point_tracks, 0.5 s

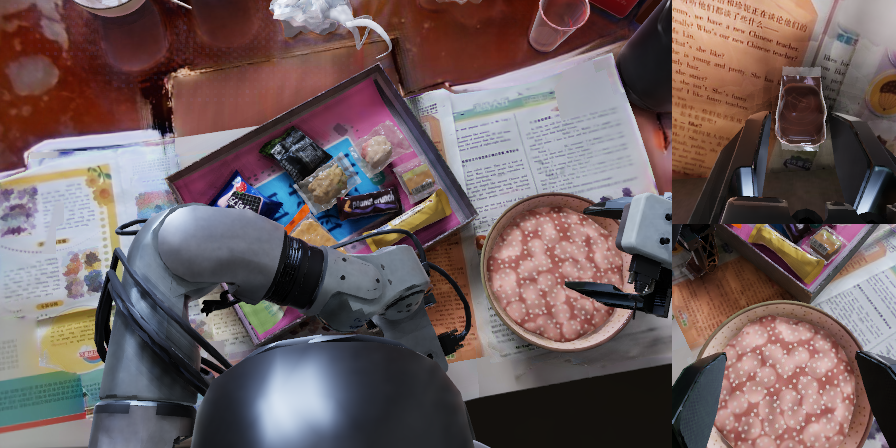R 246 24 570, -63 -6 77, 33 -92 20, 71. L 60 107 688, 4 34 94, -92 38 -10, 33. Camera 713, 0 -21 -98
0: (728.2, 261.7, 0.477)
1: (575.3, 292.1, 0.560)
2: (598.2, 206.0, 0.579)
10: (391.9, 290.8, 0.575)
11: (366.2, 323.4, 0.685)
12: (406.9, 305.7, 0.691)

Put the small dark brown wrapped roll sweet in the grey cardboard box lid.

0: (728.1, 261.7, 0.477)
1: (575.1, 292.6, 0.560)
2: (598.3, 205.5, 0.579)
10: (395.5, 298.2, 0.573)
11: (369.2, 329.7, 0.683)
12: (410.2, 312.0, 0.688)
